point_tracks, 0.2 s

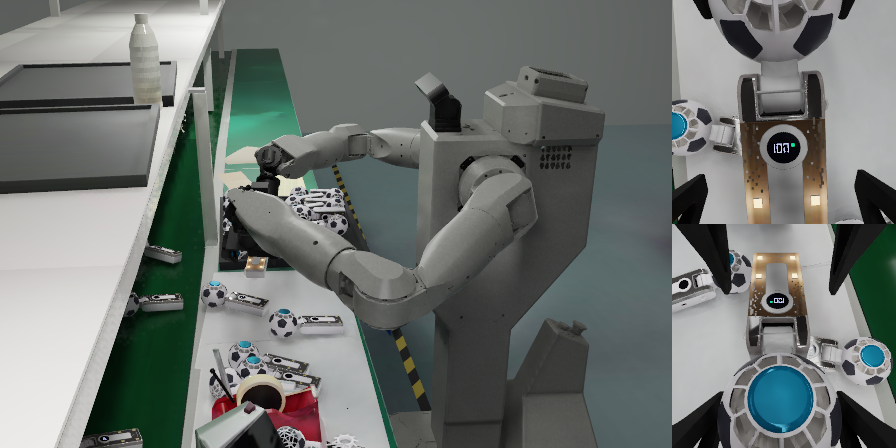R -185 29 1942, -7 91 -40, -99 -3 10, 67. L -192 86 1852, 6 59 80, 99 3 -10, 88. Base. Camera 867, 0 -94 -34
0: (266.9, 192.6, 1.990)
1: (279.2, 236.3, 1.937)
2: (245.0, 235.2, 1.946)
10: (247.8, 230.3, 1.756)
11: (277.7, 260.8, 1.847)
12: (232.9, 259.0, 1.857)
base: (0.000, 0.000, 0.000)

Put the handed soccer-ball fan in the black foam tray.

0: (268.7, 190.1, 2.006)
1: (273.1, 233.0, 1.955)
2: (254.9, 232.5, 1.959)
10: (247.7, 227.9, 1.749)
11: (278.4, 258.7, 1.840)
12: (232.8, 257.0, 1.851)
